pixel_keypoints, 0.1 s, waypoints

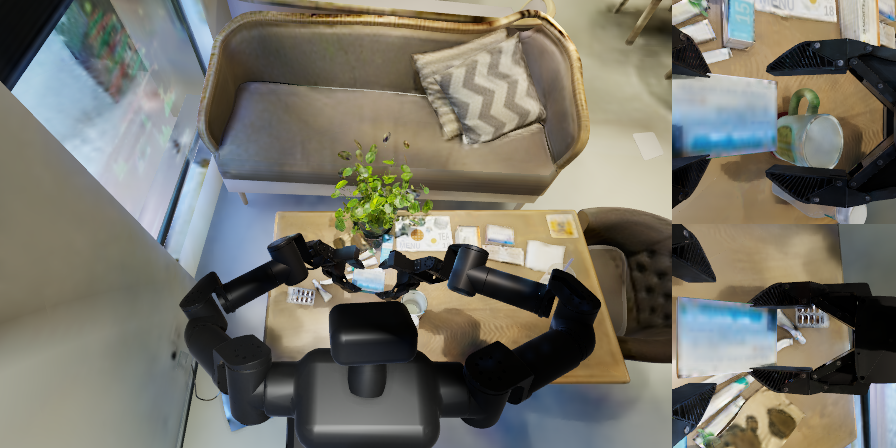R 138 182 1314, -62 26 74, 16 -88 45, 90. L 82 185 1337, 65 45 61, -17 87 -46, 68. Camera 1398, -2 -47 -88

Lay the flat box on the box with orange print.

R566577508537612506542561510 L501562500523600502526567498
